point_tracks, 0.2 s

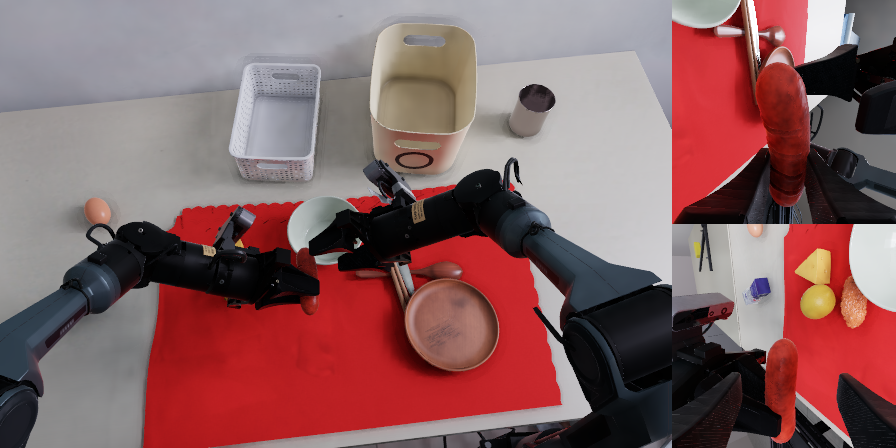R -4 41 781, -83 31 47, 56 35 75, 65. L -43 89 769, 86 23 45, 50 -44 -74, 25. Camera 898, -2 -45 -89
0: (410.0, 226.8, 0.724)
1: (315.3, 243.6, 0.749)
2: (349.9, 262.5, 0.813)
10: (220.5, 272.6, 0.715)
11: (312.2, 283.4, 0.752)
12: (296.9, 295.1, 0.786)

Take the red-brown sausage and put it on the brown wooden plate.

0: (408.6, 226.4, 0.722)
1: (313.5, 243.4, 0.744)
2: (346.8, 262.7, 0.808)
10: (220.5, 272.6, 0.715)
11: (307.8, 286.8, 0.761)
12: (301.1, 291.9, 0.776)
